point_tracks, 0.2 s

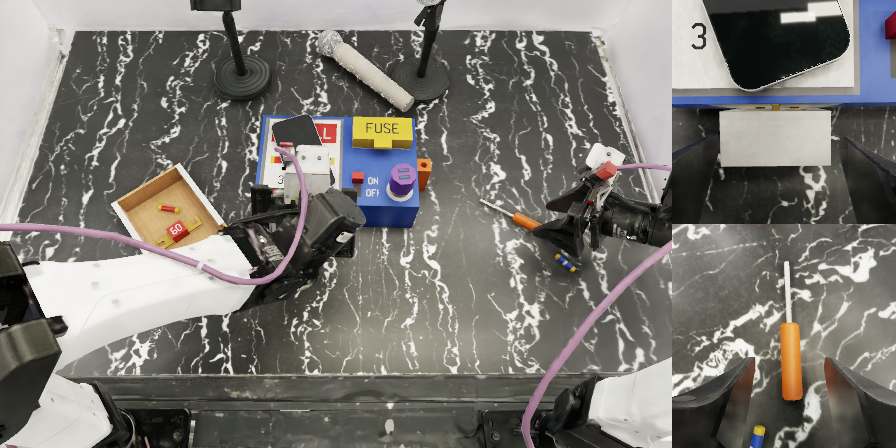R 339 -10 737, -72 -23 66, 57 -74 36, 53. L -43 1 714, 4 -44 90, 100 4 -2, 89. Camera 717, 0 -42 -91
0: (632.5, 236.3, 0.658)
1: (537.8, 234.6, 0.724)
2: (556.2, 201.3, 0.750)
10: (299.9, 264.5, 0.606)
11: (343.2, 226.1, 0.713)
12: (273.3, 223.4, 0.716)

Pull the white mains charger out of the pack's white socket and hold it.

0: (632.5, 236.3, 0.658)
1: (537.8, 234.6, 0.724)
2: (556.2, 201.4, 0.750)
10: (301.0, 261.1, 0.624)
11: (342.9, 223.0, 0.730)
12: (274.3, 220.1, 0.731)
